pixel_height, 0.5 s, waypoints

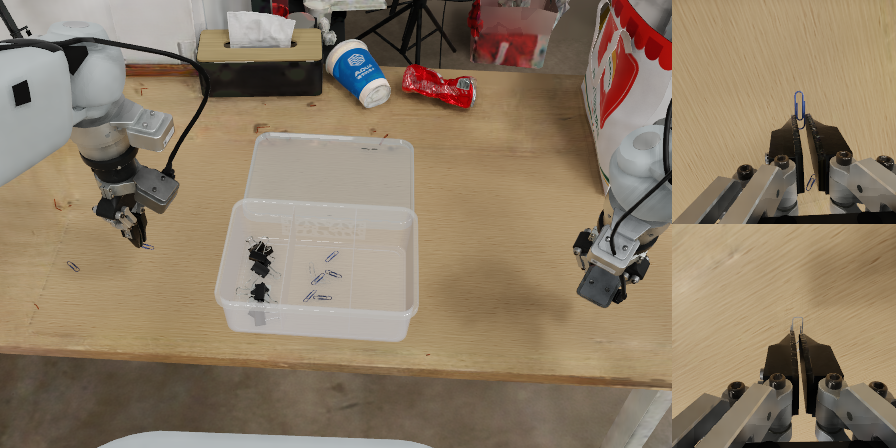R 372 808 593, 10 97 24, -83 -5 55, 6. L -265 769 637, -1 100 3, -30 3 -95, 6. Camera 865, 1 75 66, 100 -1 0

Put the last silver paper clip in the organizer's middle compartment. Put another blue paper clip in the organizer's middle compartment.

R554277076505530512494 L283239125506509499494
